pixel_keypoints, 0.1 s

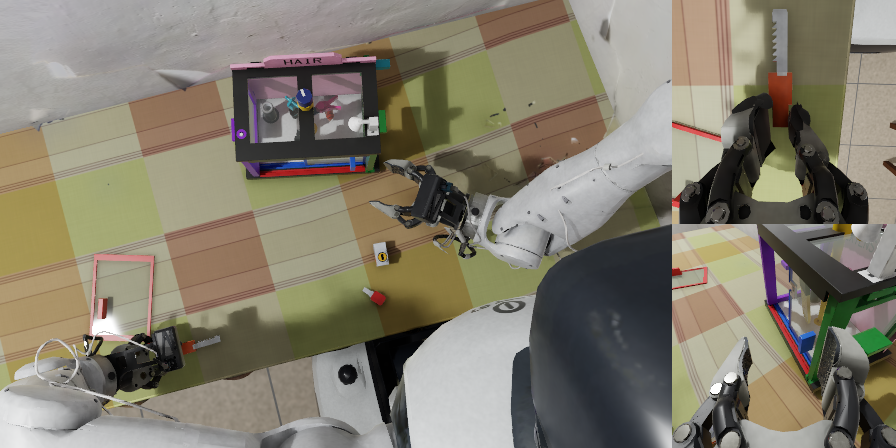R 74 -67 1042, -93 -33 18, 35 -93 7, 64. L -294 231 1121, 52 -9 85, 28 96 -7, 13. Camera 1185, -1 -8 -100

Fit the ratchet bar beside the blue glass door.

R593476507517473506533409506 L291704482347677485344661482
